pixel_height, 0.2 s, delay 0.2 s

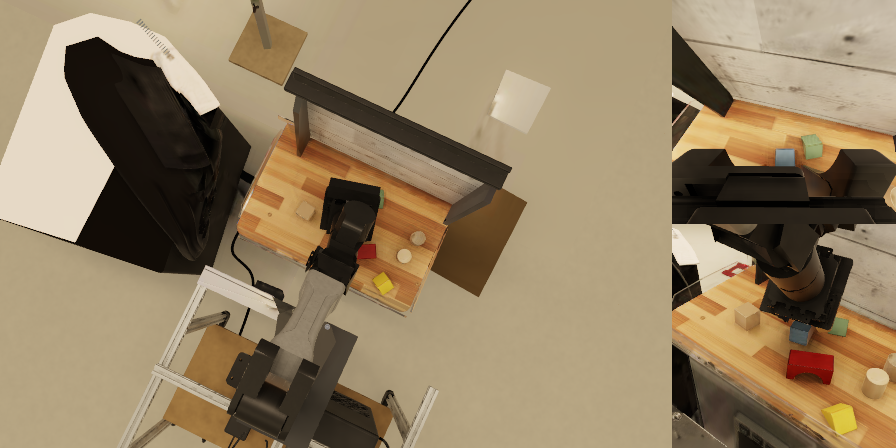R 28 1229 144, 14 71 69, 98 0 -20, 53. Camera 1251, 0 100 10, 100 0 0

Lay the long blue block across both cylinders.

R350211022500500500447
